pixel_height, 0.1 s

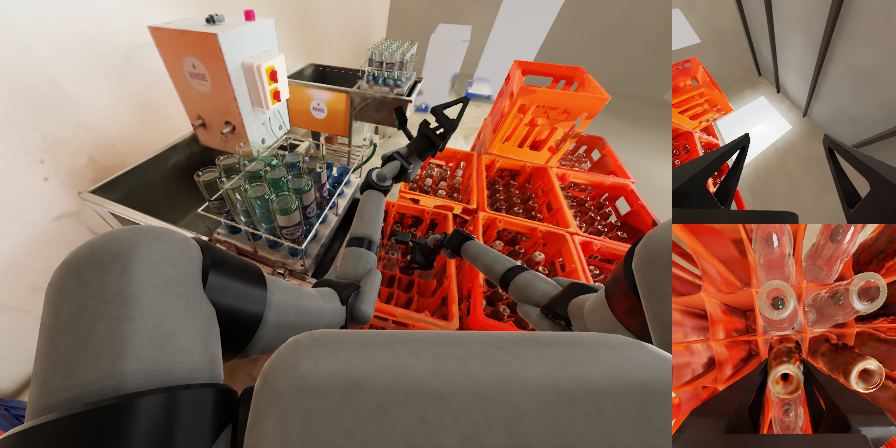R 267 704 459, -32 94 13, 36 0 93, 38. L 278 227 550, 72 -54 44, -22 -77 -60, 89. Base. Camera 871, 1 74 67, 100 -1 0

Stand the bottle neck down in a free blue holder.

R410264168500500500462 L457114644500500500499
